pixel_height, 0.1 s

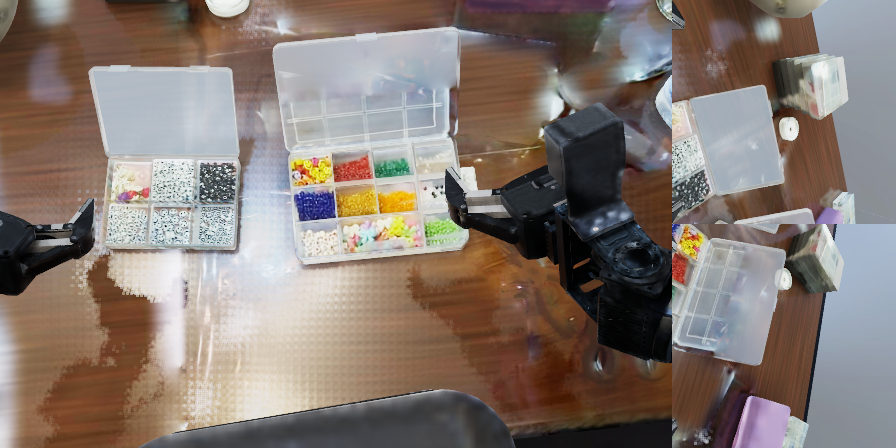R 137 662 250, -34 53 78, 91 -1 41, 107. L -304 696 228, 27 53 81, 95 0 -32, 106. Camera 867, -2 97 26, 100 2 0

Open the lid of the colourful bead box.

done
